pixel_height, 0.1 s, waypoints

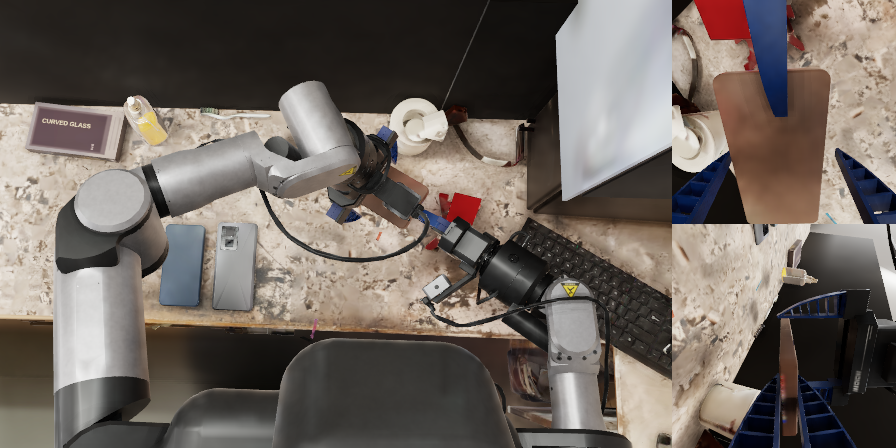R 116 1020 228, -79 24 57, -30 -95 -1, 14. L 61 1034 264, 30 96 0, -54 17 -82, 101. Camera 1164, 0 98 19, 100 0 0

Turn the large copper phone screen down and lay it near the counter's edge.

R407206144500499500486 L375184131500499501458
